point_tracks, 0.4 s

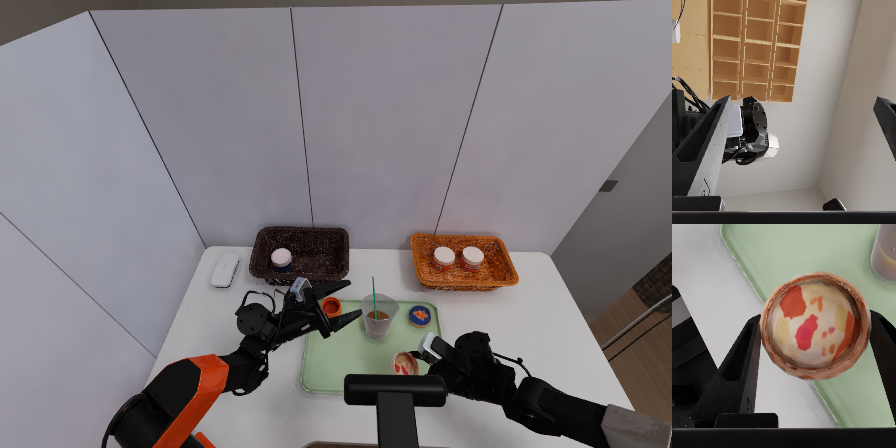R 154 314 692, -71 13 70, 54 -53 65, 64. L 30 151 636, 93 -37 3, -29 -77 -57, 90. Camera 858, -2 -70 -71
0: (460.3, 379.0, 0.609)
1: (398.6, 384.0, 0.665)
2: (413.9, 352.4, 0.720)
10: (295.6, 321.7, 0.633)
11: (343.5, 280.8, 0.605)
12: (358.0, 315.5, 0.667)

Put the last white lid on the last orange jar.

0: (477.9, 373.2, 0.589)
1: (409.3, 369.6, 0.628)
2: (420.3, 341.1, 0.679)
10: (295.5, 321.6, 0.633)
11: (343.5, 280.7, 0.605)
12: (358.0, 315.6, 0.668)
